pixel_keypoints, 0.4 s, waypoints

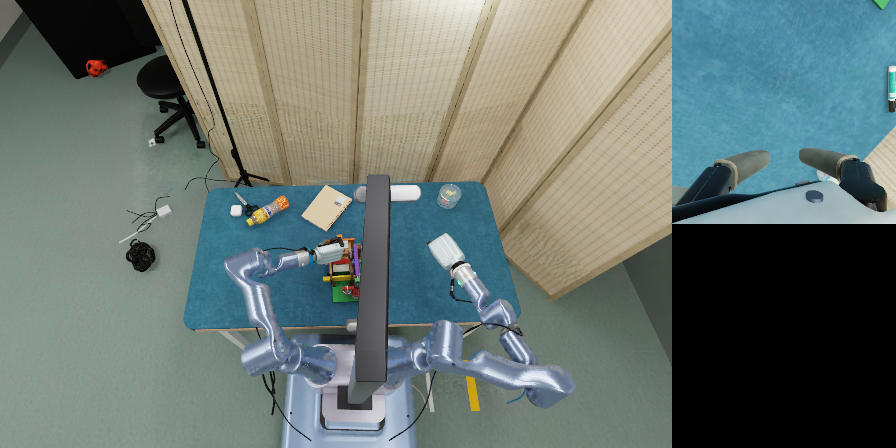R 357 104 1240, 5 19 98, -56 -81 18, 24, tips -6 73 133, -4 121 140, -12 86 85, -30 86 81, -49 91 78. L -17 73 1392, 4 -48 88, 99 14 3, 32, tips -8 68 135, -6 123 142, 5 86 85, 23 87 81, 41 93 78. Camera 1403, -1 -49 -87

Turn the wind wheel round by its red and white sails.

R608538500604553500595534501t500502500i500498499r500500500l500500500 L494571461501545464491542464t500499500i500501500m500500500
